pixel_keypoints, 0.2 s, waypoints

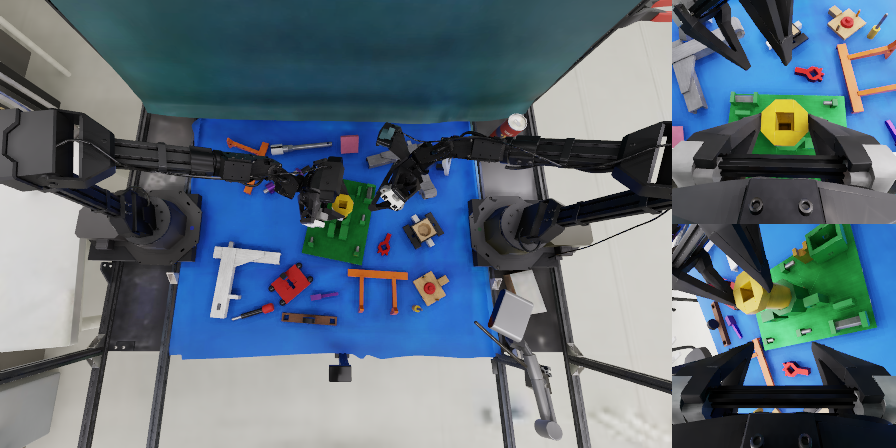R 100 -60 688, -60 43 68, 38 -59 71, 65. L 17 -47 683, 71 27 64, -19 96 -20, 50. Camera 801, 2 -21 -98

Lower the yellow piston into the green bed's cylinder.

R580423500536478500546451500 L467441489506479495508463482
